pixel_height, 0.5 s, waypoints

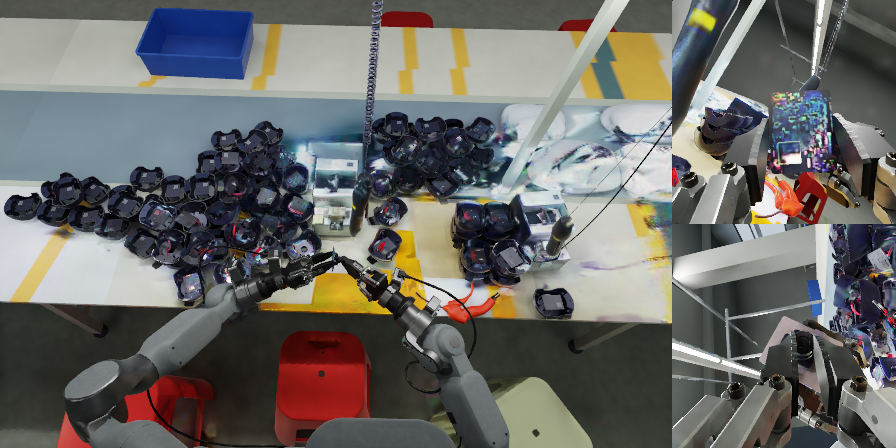R 23 961 440, -75 -2 66, -15 98 -14, 15. L -8 957 443, 92 -28 26, 5 -57 -82, 40. Camera 1148, 0 87 49, 100 0 0

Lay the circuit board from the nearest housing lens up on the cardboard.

R344261187500500500487 L332259191500500500515
